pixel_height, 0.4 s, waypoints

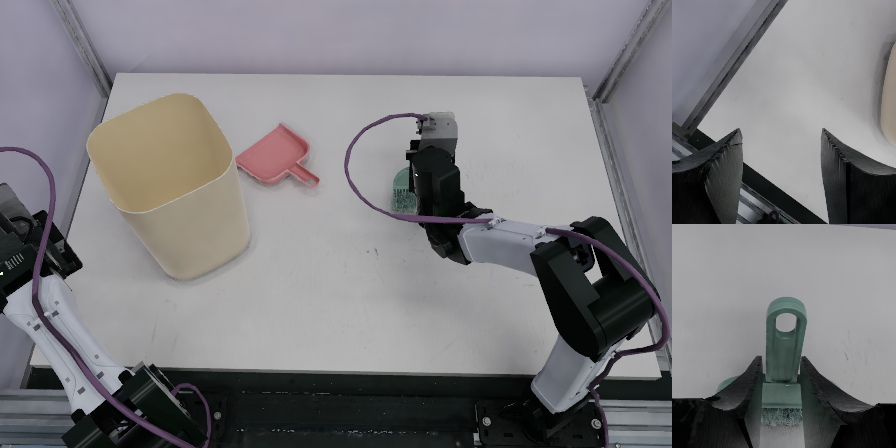R 160 815 611, 6 25 97, 100 -7 -4, 24. L -461 780 375, -41 72 56, 80 -1 60, 55. Camera 956, -1 87 50, 100 1 0

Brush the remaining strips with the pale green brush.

R436228114491502495476 L049267177500500500499
